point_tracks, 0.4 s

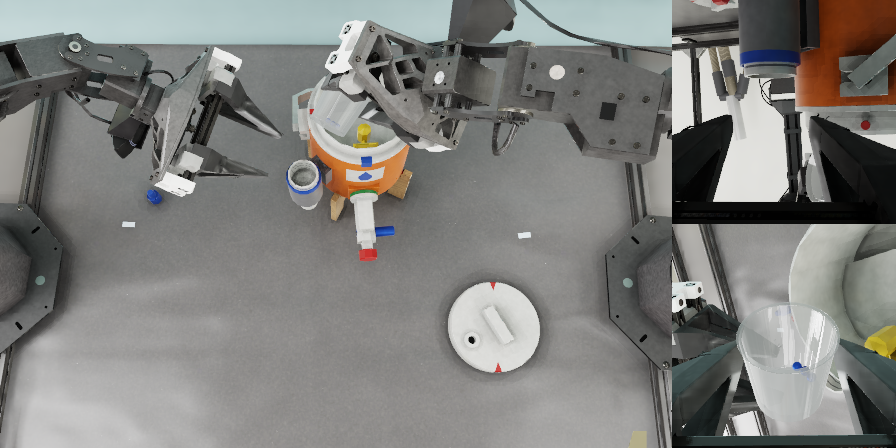R 14 -132 611, -60 -13 79, 69 41 60, 47. L -79 -78 651, 83 36 42, 30 -93 21, 41. Camera 810, 0 -28 -96
0: (435.4, 90.1, 0.517)
1: (326.5, 77.1, 0.591)
2: (370.8, 112.5, 0.631)
10: (157.8, 103.4, 0.601)
11: (272.1, 127.5, 0.658)
12: (254.0, 178.2, 0.645)

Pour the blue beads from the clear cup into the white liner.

0: (457.1, 63.6, 0.536)
1: (339.1, 66.6, 0.600)
2: (372.3, 113.4, 0.635)
10: (157.8, 103.3, 0.601)
11: (272.1, 127.7, 0.658)
12: (254.1, 178.0, 0.645)
